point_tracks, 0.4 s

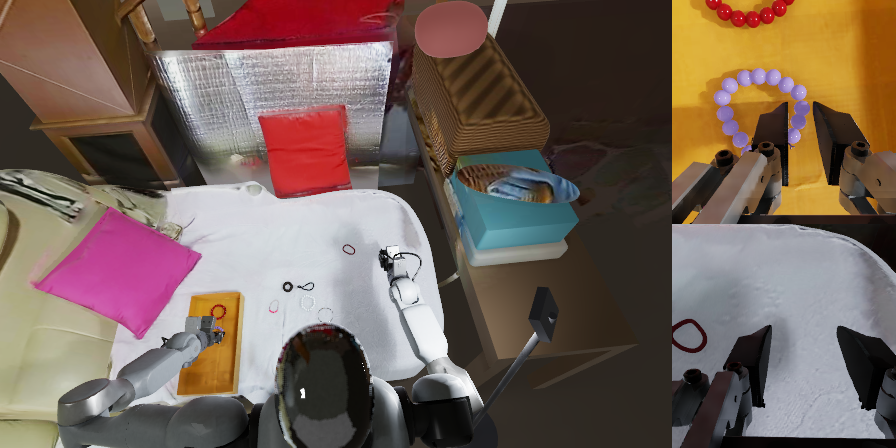R 208 104 1508, -7 -43 90, 100 -9 3, 44. L -449 428 1445, 13 13 98, 99 -2 -12, 19. Camera 1433, -3 -57 -82
0: (393.1, 264.9, 1.400)
1: (379.2, 250.2, 1.507)
2: (394.6, 248.7, 1.509)
10: (207.0, 338.6, 1.327)
11: (226.1, 333.3, 1.442)
12: (216.7, 333.1, 1.447)

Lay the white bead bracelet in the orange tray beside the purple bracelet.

0: (393.1, 264.9, 1.400)
1: (379.1, 250.2, 1.507)
2: (394.7, 248.7, 1.509)
10: (206.9, 333.5, 1.292)
11: (227.0, 328.8, 1.407)
12: (216.0, 328.5, 1.413)
